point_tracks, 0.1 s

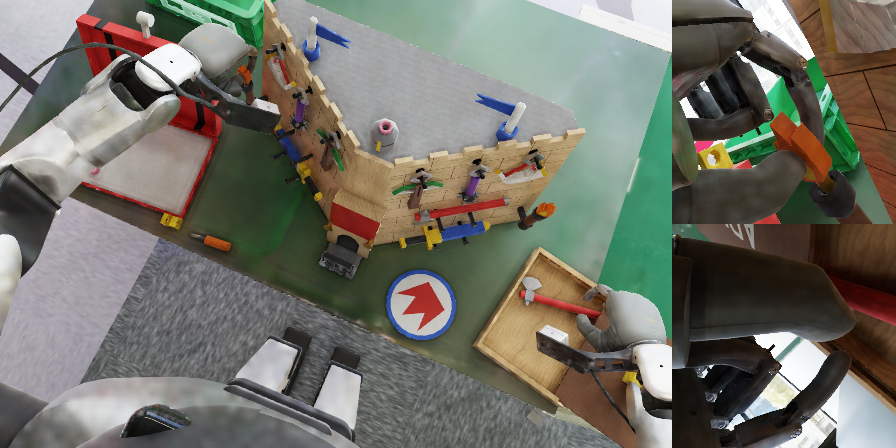R 448 154 917, 5 25 97, 27 -94 23, 27, tips 97 95 121, 80 151 119, 44 105 59, 26 112 67, 5 111 69. L -157 -259 889, -1 3 100, -64 77 -3, 9, tips 46 -116 133, 37 -143 127, 12 -108 69, -7 -113 76, -29 -111 74. Camera 974, 0 -24 -97
0: (618.1, 302.5, 0.801)
1: (583.8, 322.4, 0.912)
2: (587.8, 296.8, 0.923)
3: (0.097, 0.095, 0.121)
4: (0.080, 0.151, 0.119)
5: (0.044, 0.105, 0.059)
6: (0.026, 0.112, 0.067)
7: (0.005, 0.111, 0.069)
10: (232.3, 49.9, 0.769)
11: (240.1, 81.8, 0.889)
12: (250.9, 69.0, 0.890)
13: (0.046, -0.116, 0.133)
14: (0.037, -0.143, 0.127)
15: (0.012, -0.108, 0.069)
16: (-0.007, -0.113, 0.076)
17: (-0.029, -0.111, 0.074)

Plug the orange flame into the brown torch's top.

0: (618.0, 302.3, 0.801)
1: (583.8, 321.9, 0.912)
2: (587.6, 297.2, 0.923)
10: (232.9, 52.1, 0.774)
11: (242.0, 81.6, 0.893)
12: (249.4, 72.9, 0.894)
13: (0.046, -0.115, 0.133)
14: (0.037, -0.142, 0.127)
